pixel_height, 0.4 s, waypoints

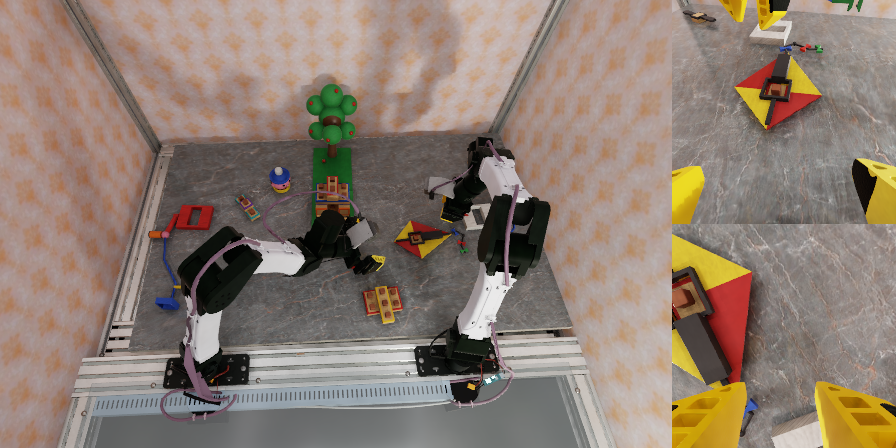R 314 873 585, -26 96 12, 22 -6 97, 44. L 103 877 470, 85 44 30, 33 1 -95, 92. Camera 956, 0 85 52, 100 0 0

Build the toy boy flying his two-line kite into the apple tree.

R460186093510569500501 L373244079500500500501
